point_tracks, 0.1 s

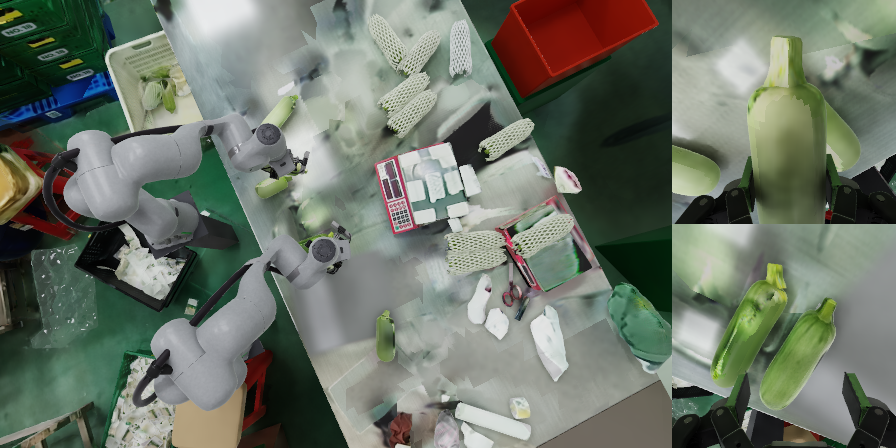R -46 116 1422, -3 11 99, 82 57 -4, 87. L -212 -218 1449, -4 12 99, -20 97 -13, 59. Camera 1567, 1 -10 -100
0: (323.7, 254.0, 1.303)
1: (312.0, 246.9, 1.424)
2: (335.5, 263.5, 1.420)
10: (276.4, 156.9, 1.330)
11: (277.6, 176.3, 1.444)
12: (282.3, 156.4, 1.454)

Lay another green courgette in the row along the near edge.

0: (338.2, 274.9, 1.289)
1: (324.6, 267.2, 1.411)
2: (350.7, 280.4, 1.407)
10: (274.8, 181.3, 1.319)
11: (280.7, 193.1, 1.436)
12: (278.6, 183.2, 1.440)
